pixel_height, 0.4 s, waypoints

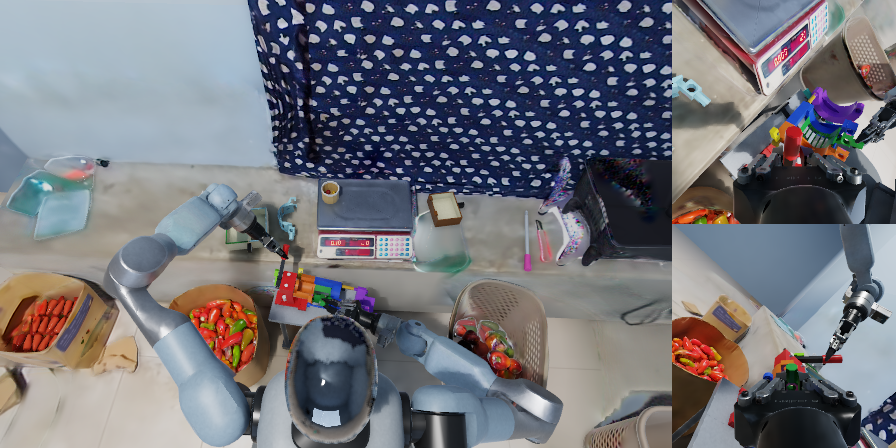R -40 1219 453, -90 11 42, 23 -70 68, 16. L -170 1185 603, 55 82 -18, 52 -50 -69, 23. Camera 1334, 0 85 52, 100 0 0

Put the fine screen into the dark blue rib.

R322305108513503497484 L285255150500500500499
